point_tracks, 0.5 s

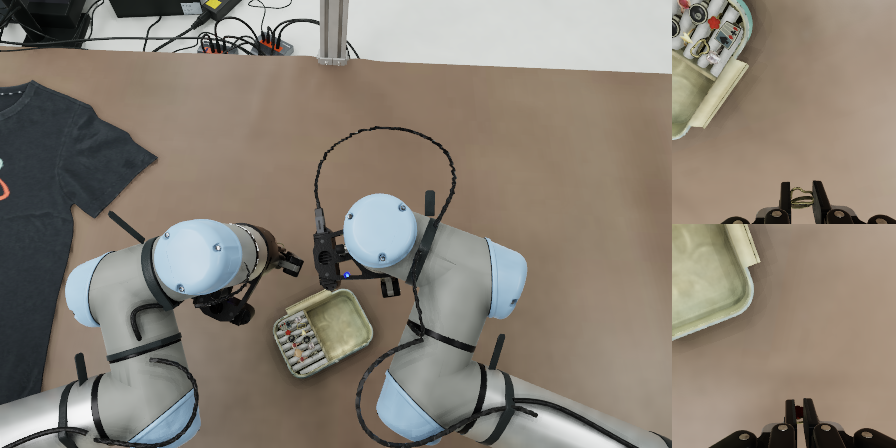R 84 59 772, 13 15 98, -15 -97 17, 9. L -103 47 764, 13 6 99, -91 -39 14, 18. Camera 844, 3 -40 -92
0: (383.6, 252.1, 0.654)
1: (387.0, 267.2, 0.769)
2: (384.2, 250.4, 0.774)
10: (252.5, 252.1, 0.646)
11: (264.7, 247.4, 0.767)
12: (285.1, 256.6, 0.762)

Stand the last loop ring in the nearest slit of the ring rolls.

0: (392.5, 282.9, 0.631)
1: (382.8, 287.5, 0.749)
2: (384.9, 275.4, 0.751)
10: (259.3, 278.4, 0.632)
11: (274.9, 273.6, 0.752)
12: (286.1, 278.1, 0.749)
